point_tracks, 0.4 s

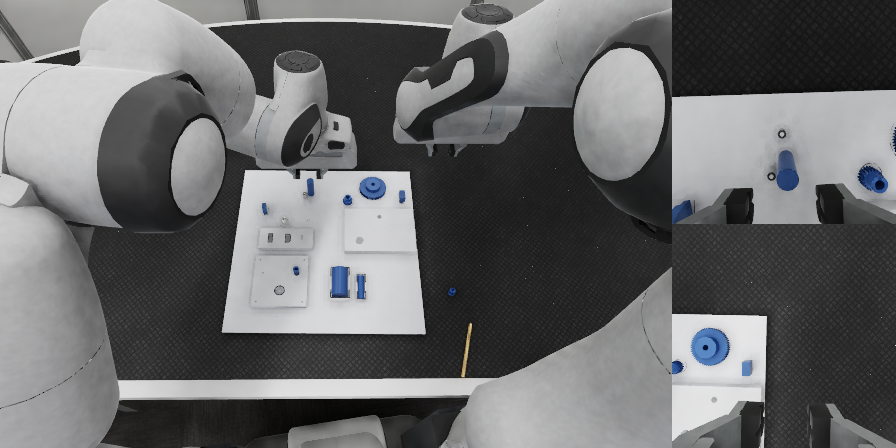R 206 -142 829, 0 52 86, 100 1 0, 25. L -58 -106 907, 0 52 86, 100 0 0, 35. Camera 809, 0 -51 -86
0: (458.2, 103.2, 0.726)
1: (431.3, 150.2, 0.829)
2: (454.7, 150.4, 0.829)
10: (304.8, 134.0, 0.804)
11: (321.3, 173.6, 0.907)
12: (295.3, 173.6, 0.907)

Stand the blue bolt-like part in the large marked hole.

0: (458.2, 103.0, 0.726)
1: (431.0, 150.1, 0.829)
2: (455.1, 150.3, 0.828)
10: (306.2, 133.2, 0.805)
11: (322.9, 172.9, 0.908)
12: (295.9, 172.8, 0.907)
